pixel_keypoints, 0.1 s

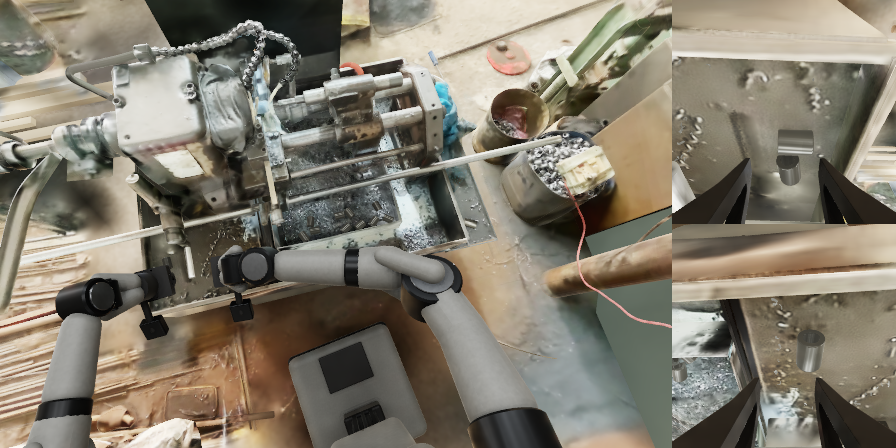R -213 101 827, -3 8 100, -99 16 -4, 34. L -404 136 819, -6 6 100, -96 26 -7, 42. Camera 986, 0 -28 -96

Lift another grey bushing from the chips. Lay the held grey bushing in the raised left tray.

R416559508440553507414560507 L302597468314591472344580473
